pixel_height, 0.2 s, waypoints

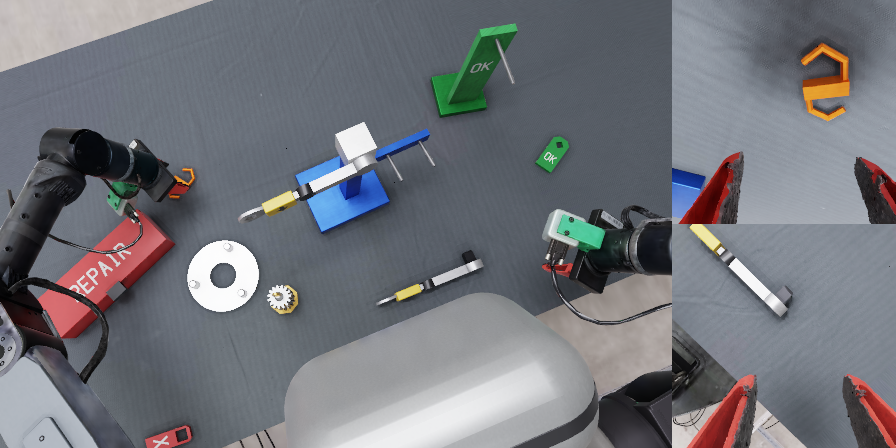R 333 714 118, -34 93 16, 40 0 91, 41. L -301 832 282, 25 95 16, -69 6 72, 58. Camera 919, 0 97 22, 100 0 0

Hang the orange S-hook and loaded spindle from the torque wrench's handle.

R553253205500500500501 L169177071496482509501
